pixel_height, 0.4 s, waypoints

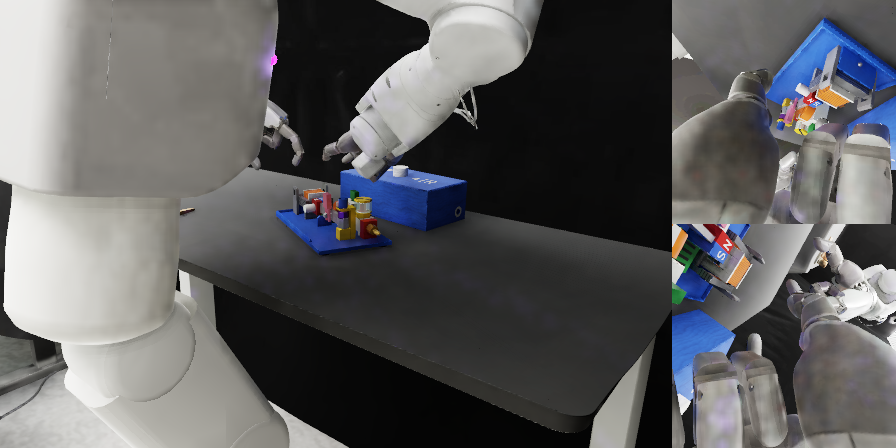R 3 209 1090, -70 55 45, -65 -24 -72, 46, tips -46 -71 198, -43 -127 198, -19 -80 97, 0 -82 92, 20 -87 81. L -128 229 1162, 12 94 -33, 99 -7 15, 66, tips -52 64 200, -50 140 200, -17 78 100, 1 80 93, 21 82 84. Camera 347, 0 30 95, 100 0 0

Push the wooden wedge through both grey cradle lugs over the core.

R338160138500500500502t500500500i500500500m500500500l500500500 L221186066522539502502t500501500i500499500r500500500
